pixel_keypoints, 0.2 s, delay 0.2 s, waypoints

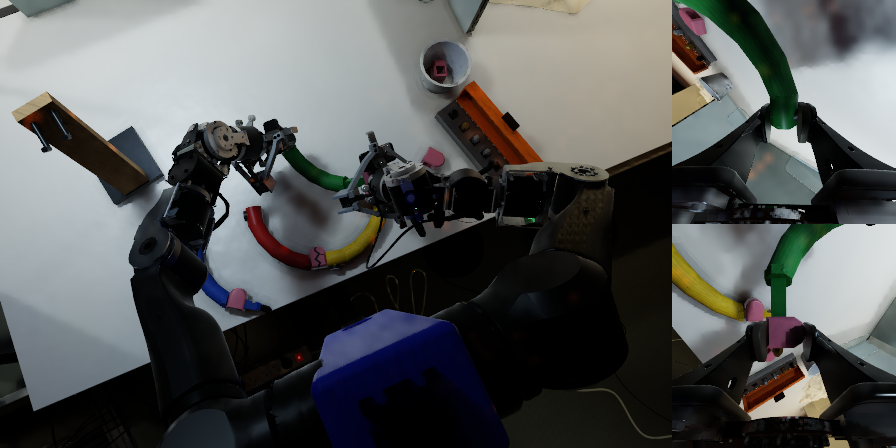R 65 -88 823, -21 -22 95, -36 -89 -28, 41. L -97 -153 869, 51 -18 84, -83 17 53, 30. Camera 919, 0 -16 -99

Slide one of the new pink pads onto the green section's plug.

R544445520529451517518409518 L405381501444380491452375509
